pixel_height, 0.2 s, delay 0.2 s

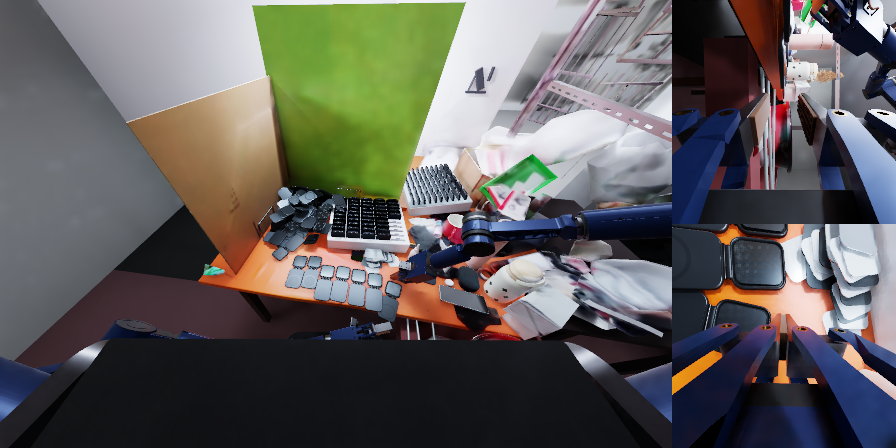R 223 666 345, -37 90 22, 29 -12 95, 0. L 159 677 170, 98 0 22, 0 -100 0, 29. Base. Camera 682, 0 73 68, 100 0 0

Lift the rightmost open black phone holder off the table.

R394278017500500500500 L385328005500500500501
